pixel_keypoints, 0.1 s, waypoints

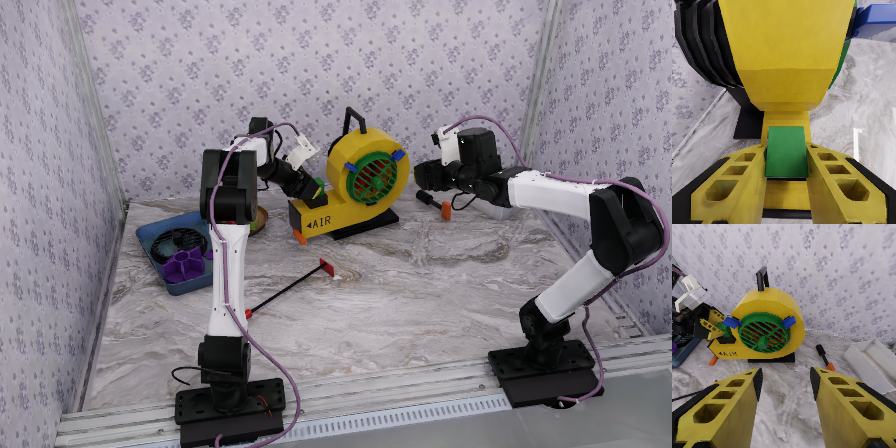R 206 -123 1329, -42 -22 88, 89 -27 36, 46. L -52 -89 1456, 71 27 65, 45 52 -72, 30. Camera 941, 0 -81 -58

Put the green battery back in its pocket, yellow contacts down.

R625430500579423499606412501 L440422500481450507477443493
